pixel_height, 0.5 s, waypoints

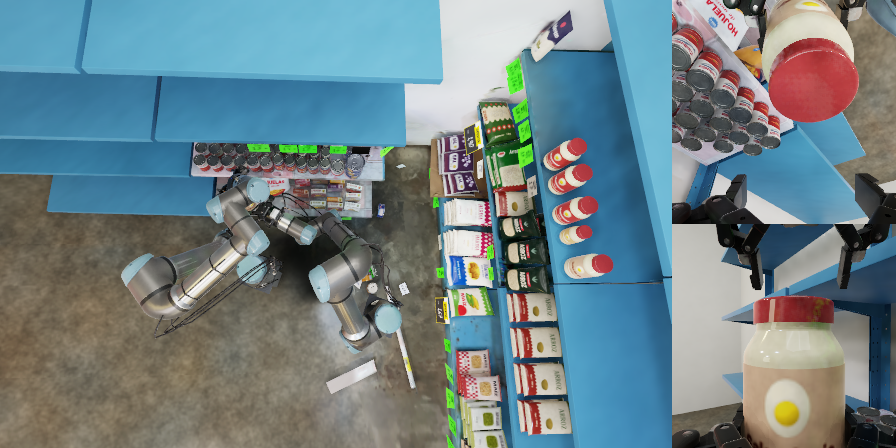R -307 1444 396, -87 0 49, 49 0 87, 70. L -358 1322 438, -55 76 35, -54 0 -84, 87. Camera 1656, 5 98 20, 100 -5 0

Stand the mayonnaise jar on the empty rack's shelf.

R239195221500517500460 L226181333
